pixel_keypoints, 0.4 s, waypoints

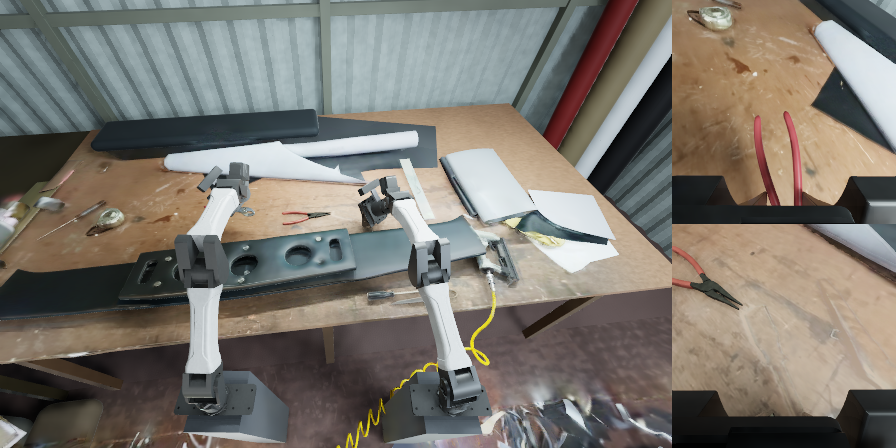R 126 -4 1110, -51 15 85, 72 -47 51, 38. L -387 -58 1030, -65 5 76, 43 -80 43, 33. Camera 872, 0 -63 -77

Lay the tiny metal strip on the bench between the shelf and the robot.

R552491500526505497537493503 L407469494396470487393477501
